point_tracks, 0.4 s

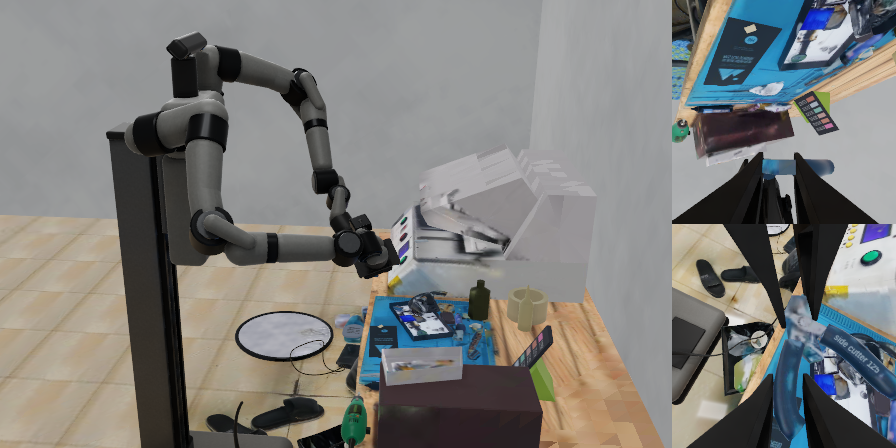R 88 110 1811, -3 38 92, 93 -33 17, 19. L 77 92 1867, 52 78 -36, 85 -39 36, 20. Camera 889, 0 -94 -34
0: (376.3, 252.7, 1.700)
1: (364.9, 272.6, 1.807)
2: (379.8, 267.0, 1.814)
10: (342.2, 223.3, 1.910)
11: (373.8, 257.6, 1.874)
12: (360.5, 264.2, 1.860)

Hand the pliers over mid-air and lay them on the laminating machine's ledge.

0: (376.3, 252.2, 1.697)
1: (362.0, 273.3, 1.804)
2: (383.4, 265.1, 1.813)
10: (342.3, 222.8, 1.909)
11: (370.9, 258.5, 1.870)
12: (364.3, 261.9, 1.863)
